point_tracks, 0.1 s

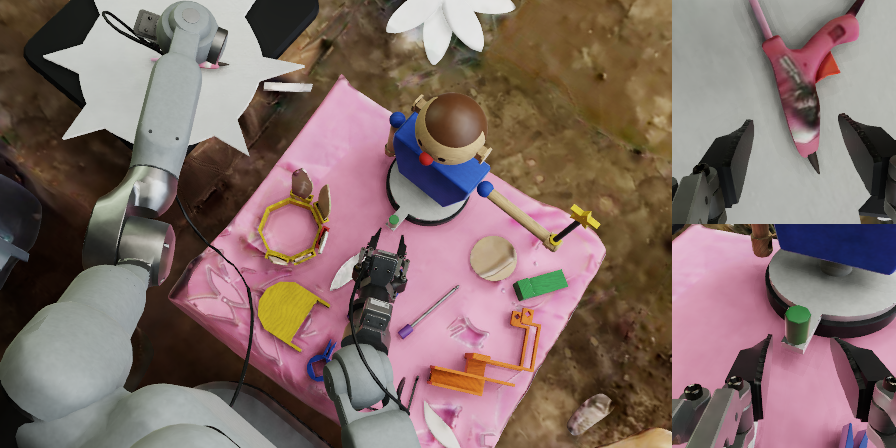R 97 22 1252, 23 -67 71, 96 26 -7, 41. L -280 -327 1384, -14 -9 99, 36 -93 -3, 54. Camera 1275, 0 -26 -97
0: (377.4, 285.6, 1.167)
1: (374.0, 231.9, 1.254)
2: (406.8, 240.9, 1.250)
10: (190.2, 48.7, 1.266)
11: (200.6, 40.7, 1.383)
12: (187.4, 76.0, 1.385)

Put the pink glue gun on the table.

0: (377.4, 284.7, 1.166)
1: (374.2, 231.0, 1.253)
2: (406.7, 239.9, 1.249)
10: (191.1, 48.9, 1.276)
11: (200.8, 41.8, 1.393)
12: (188.7, 75.1, 1.395)
